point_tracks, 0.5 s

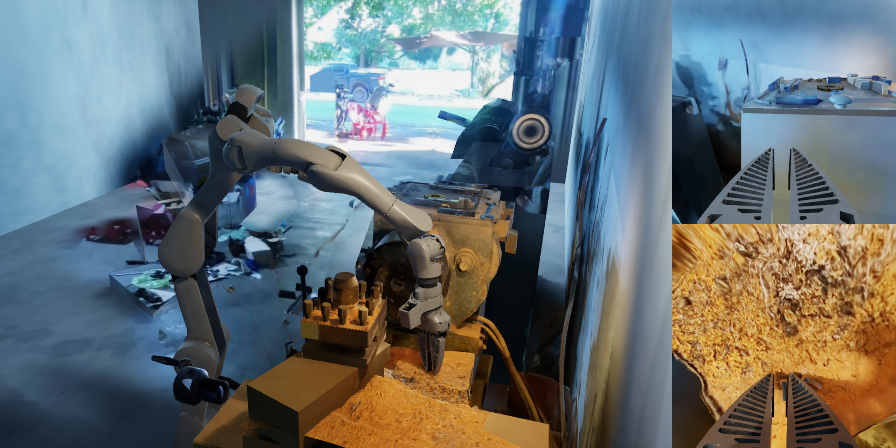R 262 392 1611, 9 97 22, -64 -11 76, 16. L 91 -128 2208, 94 34 2, -11 35 -93, 20. Base. Camera 905, 0 -94 -34
0: (429.9, 326.7, 1.585)
1: (437.5, 369.9, 1.597)
2: (427.3, 365.9, 1.624)
10: (330.2, 178.8, 2.206)
11: (360.1, 191.4, 2.190)
12: (360.8, 188.2, 2.227)
base: (0.000, 0.000, 0.000)

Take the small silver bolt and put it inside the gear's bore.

0: (429.7, 327.8, 1.586)
1: (436.4, 370.7, 1.599)
2: (427.7, 367.3, 1.623)
10: (330.3, 178.9, 2.206)
11: (360.1, 191.5, 2.190)
12: (360.8, 188.3, 2.227)
